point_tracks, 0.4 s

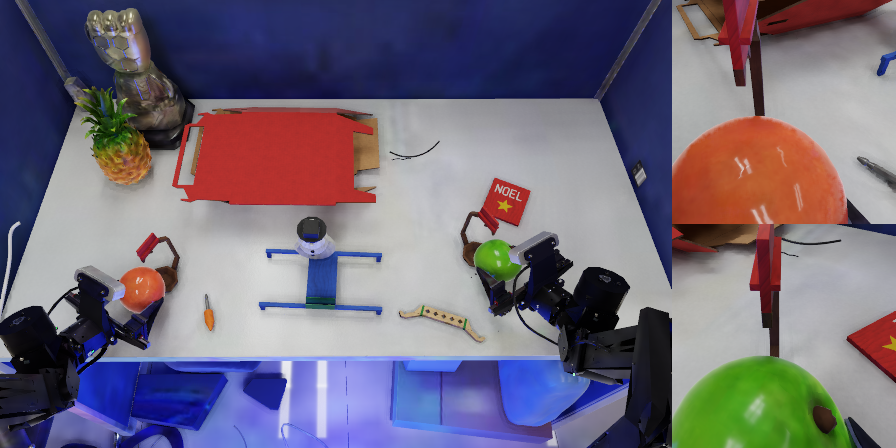R 285 67 883, -48 -50 72, 86 -44 27, 76. L -331 116 855, 48 -51 72, 86 42 -28, 71. Camera 846, 0 -52 -85
0: (554.1, 304.6, 0.796)
1: (478.0, 275.4, 0.870)
2: (520.6, 249.9, 0.895)
10: (80.6, 340.6, 0.769)
11: (160.8, 305.2, 0.843)
12: (120.3, 280.7, 0.868)

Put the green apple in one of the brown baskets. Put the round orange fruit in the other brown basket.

0: (541.7, 289.6, 0.809)
1: (476.8, 256.2, 0.887)
2: (501.7, 241.9, 0.903)
10: (93.5, 324.7, 0.784)
11: (160.6, 284.5, 0.865)
12: (137.7, 271.9, 0.878)
